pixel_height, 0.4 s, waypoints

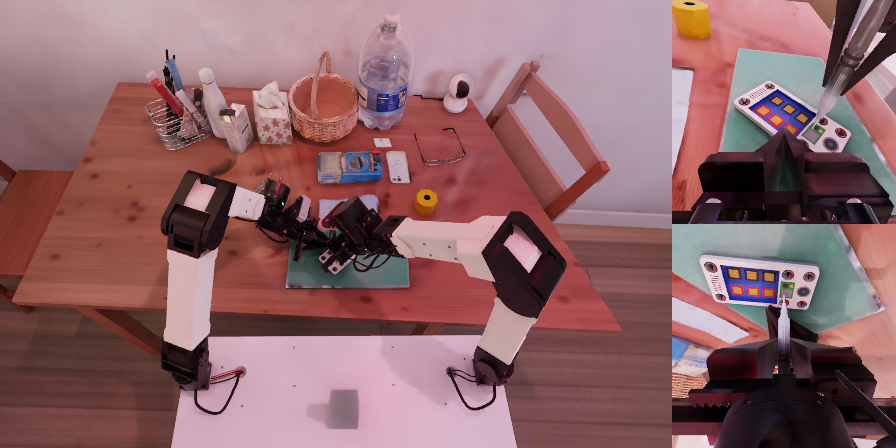R 13 837 446, -41 82 39, -66 2 -75, 11. L 3 898 476, 89 41 -20, -14 -17 -98, 0. Camera 923, 2 86 51, 100 -2 0

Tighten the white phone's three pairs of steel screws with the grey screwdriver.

R334249095500458503489 L329245017501499503500
